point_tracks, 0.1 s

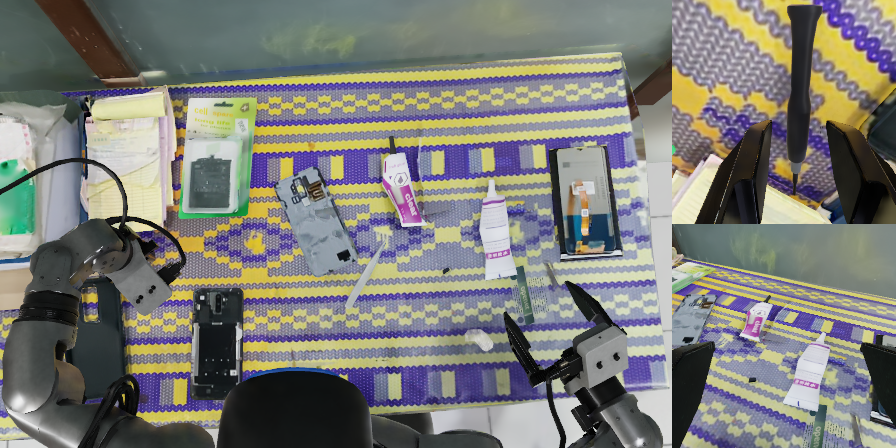R 245 97 757, -42 -79 45, 90 -42 11, 82. L -287 60 924, 1 22 98, -77 62 -13, 31. Camera 937, 0 -21 -98
0: (602.4, 396.1, 0.704)
1: (503.9, 323.6, 0.752)
2: (577.4, 286.4, 0.763)
10: (109.8, 250.5, 0.806)
11: (125.3, 276.0, 0.920)
12: (153.8, 253.9, 0.927)

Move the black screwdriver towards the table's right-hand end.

0: (602.4, 396.1, 0.704)
1: (503.9, 323.6, 0.751)
2: (577.4, 286.4, 0.763)
10: (112.7, 251.5, 0.816)
11: (126.5, 276.8, 0.930)
12: (155.3, 254.9, 0.937)
